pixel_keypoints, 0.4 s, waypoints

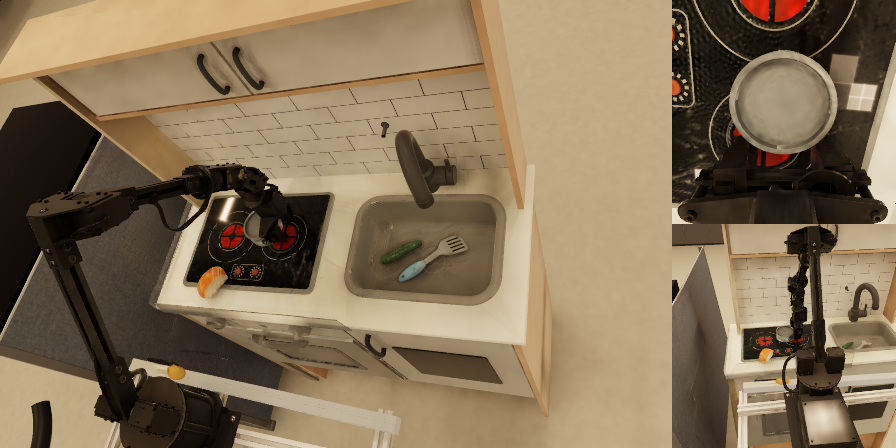R -96 2 902, 39 47 79, 13 -88 46, 42. Camera 767, -40 -46 -80

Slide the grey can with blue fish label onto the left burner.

R379456528414530526421481527
